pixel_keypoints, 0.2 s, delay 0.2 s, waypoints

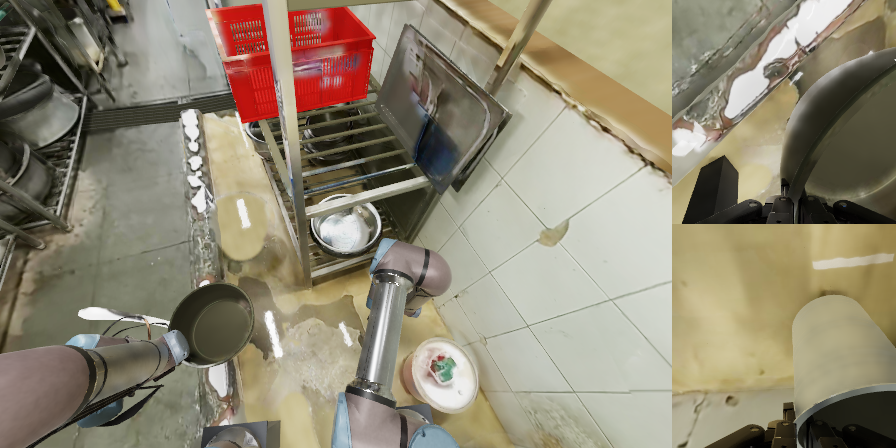R 346 285 1360, 55 27 79, -29 -83 48, 8. L -478 429 855, 35 46 81, 39 -86 32, 4. Camera 1432, 4 -53 -85

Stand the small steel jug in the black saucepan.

R560578491569583494568580488 L317697500352697498350704502
